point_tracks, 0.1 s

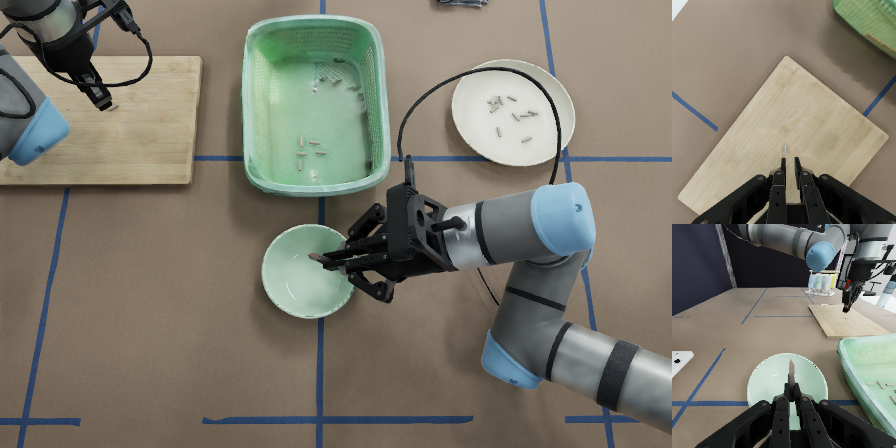R -3 51 746, -82 19 53, 1 -94 35, 11. L -367 -195 854, -1 35 94, 62 74 -27, 16. Camera 796, 1 -35 -94
0: (412.9, 246.3, 0.682)
1: (333.4, 272.2, 0.741)
2: (333.6, 250.4, 0.752)
10: (65.6, 48.6, 0.741)
11: (106.1, 106.5, 0.849)
12: (94.4, 91.0, 0.858)

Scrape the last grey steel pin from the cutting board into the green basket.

0: (412.9, 246.3, 0.682)
1: (333.5, 268.3, 0.743)
2: (333.6, 254.2, 0.750)
10: (63.0, 54.1, 0.755)
11: (103.4, 110.5, 0.863)
12: (91.5, 95.3, 0.872)
